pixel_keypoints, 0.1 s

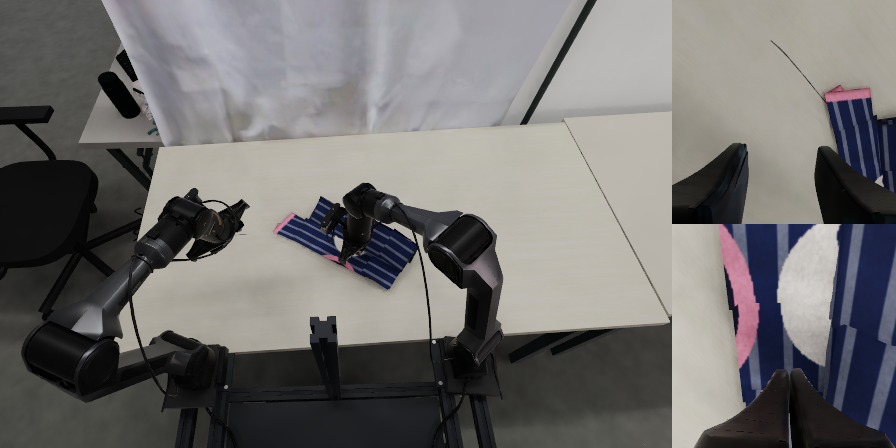R 56 68 980, 1 55 84, 52 -72 46, 0. L -247 24 854, 4 16 99, 69 -72 9, 40. Camera 939, -2 -51 -86

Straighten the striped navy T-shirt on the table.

R523507508520546508524538508 L374503500
